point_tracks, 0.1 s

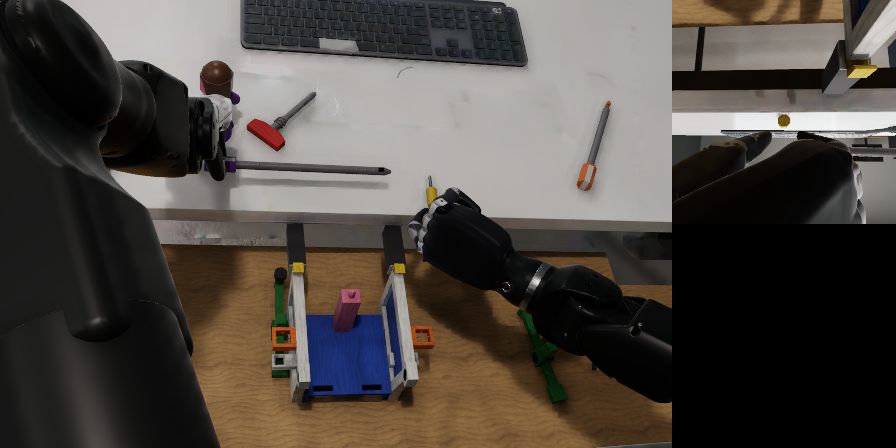R 123 -13 884, -9 -41 91, -99 -6 -13, 23, tips -22 93 166, -23 137 174, -27 102 120, -46 104 116, -64 103 111. L -131 -70 853, 10 56 82, -10 -82 57, 16, tips -5 95 163, -4 134 173, 7 99 121, 26 105 118, 44 109 116. Camera 713, 14 -57 -81
0: (464.1, 258.4, 0.775)
1: (456.3, 214.5, 0.887)
2: (421.4, 212.3, 0.881)
3: (-0.022, 0.093, 0.166)
4: (-0.023, 0.137, 0.174)
5: (-0.027, 0.102, 0.120)
6: (-0.046, 0.104, 0.116)
7: (-0.064, 0.103, 0.111)
10: (195.4, 89.4, 0.755)
11: (221.9, 151.4, 0.864)
12: (222.4, 175.7, 0.843)
13: (-0.005, 0.095, 0.163)
14: (-0.004, 0.134, 0.173)
15: (0.007, 0.099, 0.121)
16: (0.026, 0.105, 0.118)
17: (0.044, 0.109, 0.116)

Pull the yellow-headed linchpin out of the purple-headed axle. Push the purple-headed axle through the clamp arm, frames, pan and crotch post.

0: (465.1, 256.0, 0.772)
1: (461.7, 216.9, 0.887)
2: (417.0, 211.5, 0.879)
3: (-0.022, 0.091, 0.167)
4: (-0.023, 0.138, 0.175)
10: (195.3, 87.3, 0.754)
11: (221.9, 154.5, 0.859)
12: (222.2, 167.9, 0.847)
13: (-0.005, 0.094, 0.163)
15: (0.007, 0.099, 0.122)
